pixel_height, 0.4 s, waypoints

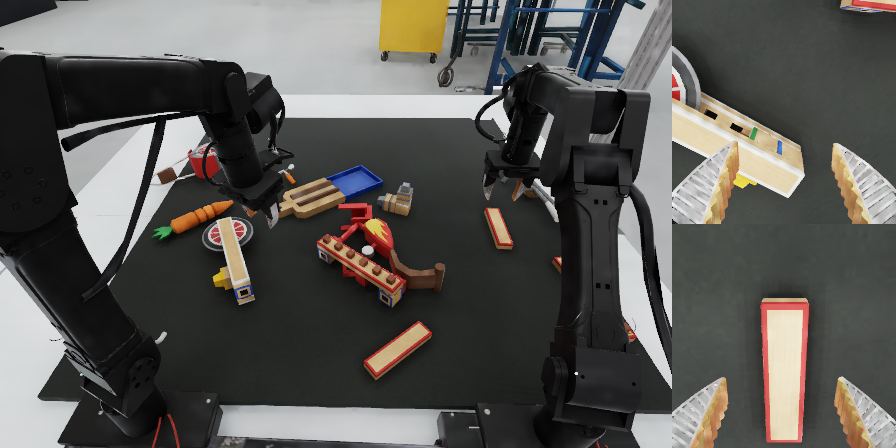R 368 483 658, 0 100 0, 100 0 -8, 53. L -138 403 494, 9 99 13, 80 1 -60, 48. Camera 566, -1 66 76, 100 1 0

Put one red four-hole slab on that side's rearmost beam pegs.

R497209035500501499500
